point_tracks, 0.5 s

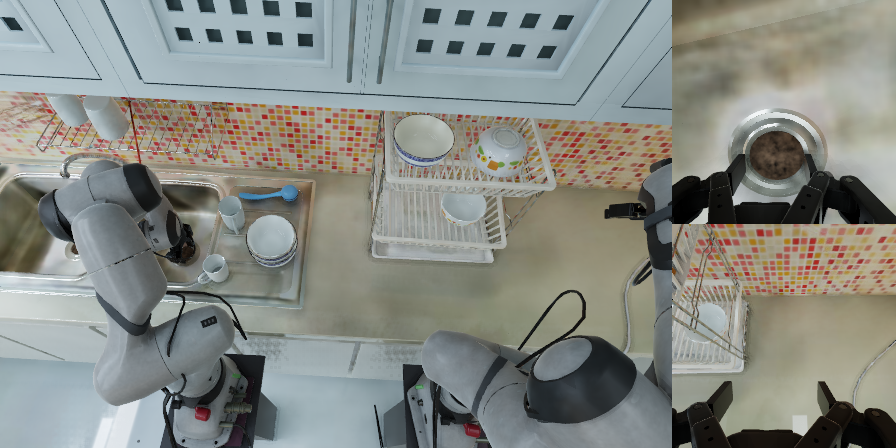R 658 -20 869, 1 5 100, 100 7 -1, 88. L -556 108 1424, -1 54 84, 23 -82 52, 66. Camera 1109, 2 -52 -85
0: (672.2, 211.0, 0.749)
1: (602.4, 213.6, 0.869)
2: (650.3, 216.9, 0.868)
10: (175.1, 236.7, 1.323)
11: (191.3, 243.3, 1.447)
12: (181.2, 263.2, 1.402)

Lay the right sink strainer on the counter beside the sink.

0: (672.2, 211.0, 0.749)
1: (602.3, 213.6, 0.869)
2: (650.3, 216.9, 0.868)
10: (174.5, 236.9, 1.324)
11: (190.3, 242.7, 1.449)
12: (180.3, 262.9, 1.405)
